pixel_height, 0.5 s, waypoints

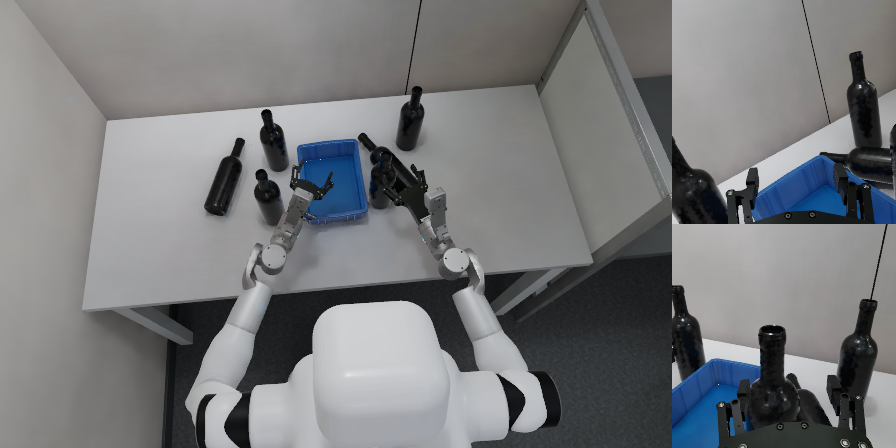R 140 1017 576, -43 -4 90, 90 -6 43, 70. L -73 1023 598, 37 -3 93, 91 22 -35, 70. Camera 1222, -2 91 40, 100 2 0

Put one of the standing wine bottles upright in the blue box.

R389169211471507493496 L309182203492493498500
